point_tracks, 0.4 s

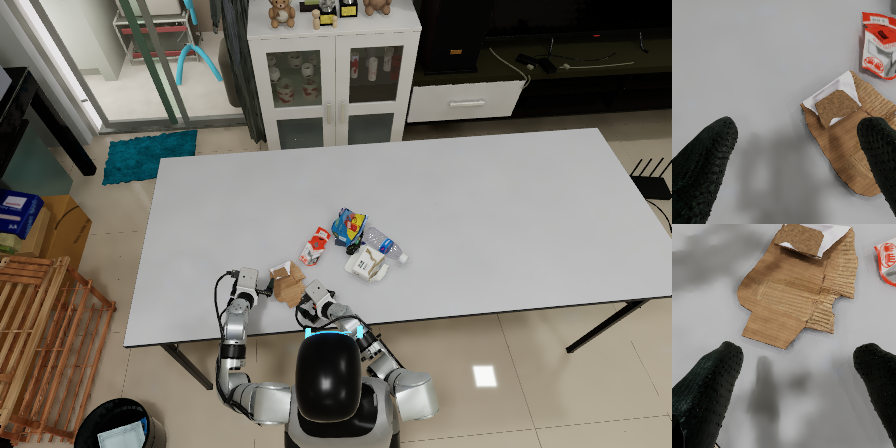R -83 229 1252, -60 -12 79, 69 -58 43, 70. L -233 165 1237, 11 -42 90, 98 19 -4, 74. Camera 1205, 0 -57 -82
0: (332.1, 311.2, 1.157)
1: (297.8, 309.6, 1.232)
2: (319.2, 290.0, 1.271)
10: (245.6, 302.6, 1.128)
11: (273.4, 282.1, 1.235)
12: (242.7, 276.0, 1.238)

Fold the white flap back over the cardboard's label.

0: (336.9, 310.3, 1.125)
1: (299.9, 307.6, 1.197)
2: (322.4, 285.9, 1.236)
10: (241.2, 306.0, 1.108)
11: (270.0, 284.1, 1.214)
12: (238.8, 278.1, 1.217)
